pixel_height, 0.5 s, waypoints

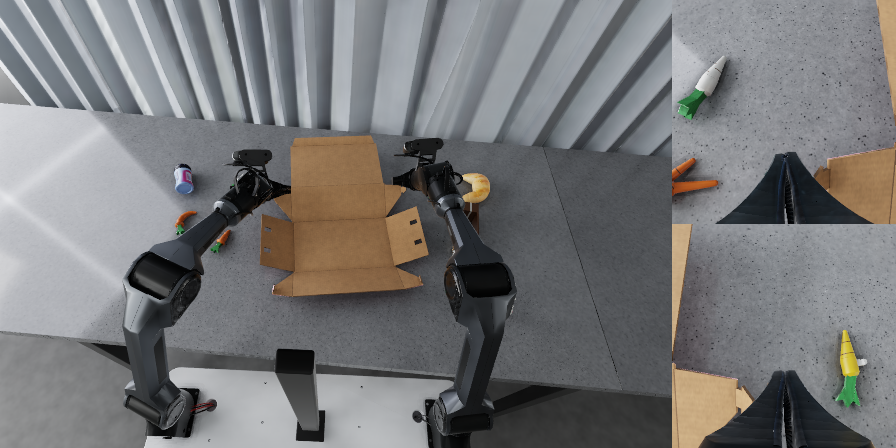R 233 741 650, 2 76 65, 100 -7 6, 0. L -171 757 616, -12 77 63, 99 7 9, 0. Camera 834, 2 83 56, 100 -3 0

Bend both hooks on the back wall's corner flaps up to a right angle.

R411188050500499500500 L265195051501501499500
